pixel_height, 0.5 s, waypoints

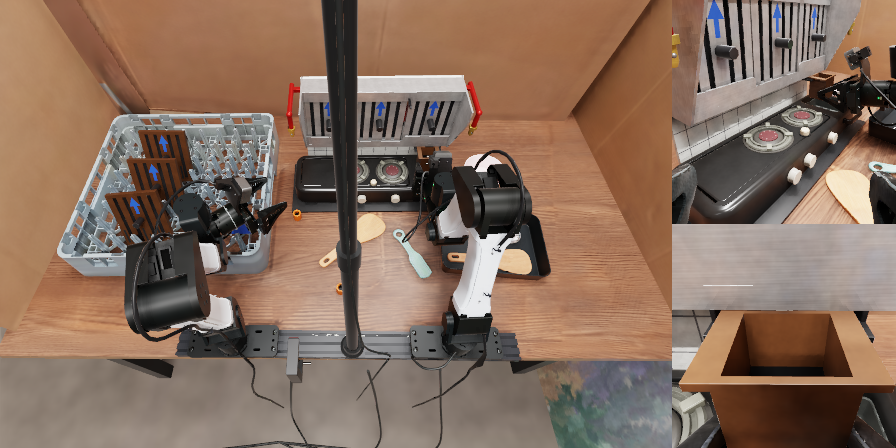R 247 776 655, -1 20 98, 100 0 1, 44. L -149 672 488, 81 0 58, 58 0 -81, 81. Camera 880, 0 86 52, 100 1 0

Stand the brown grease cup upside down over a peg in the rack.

R427170107501501501487 L273194208500500500501
